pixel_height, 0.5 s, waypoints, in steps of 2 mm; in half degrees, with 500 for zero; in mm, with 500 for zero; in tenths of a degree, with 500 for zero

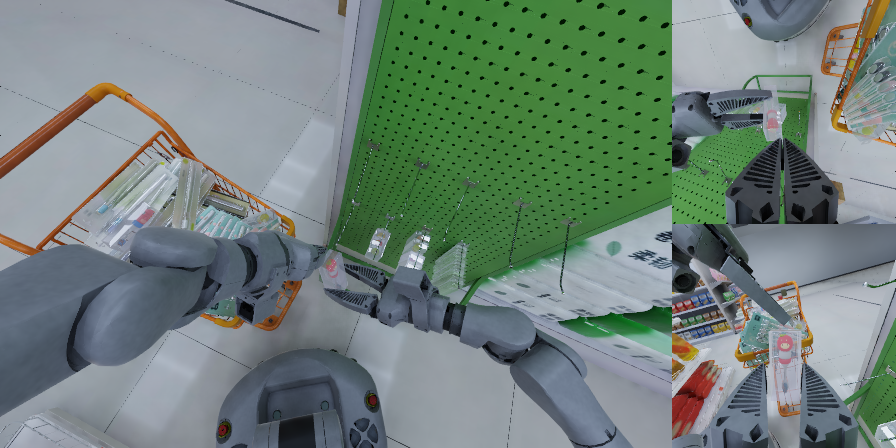R 53 617 141, -82 45 37, 50 22 84, 64. L 11 542 183, 45 81 37, -85 27 46, 1. Base. Camera 1431, 7 91 42, 100 -8 0

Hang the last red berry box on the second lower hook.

R335276408501500501441 L321251445500500500499
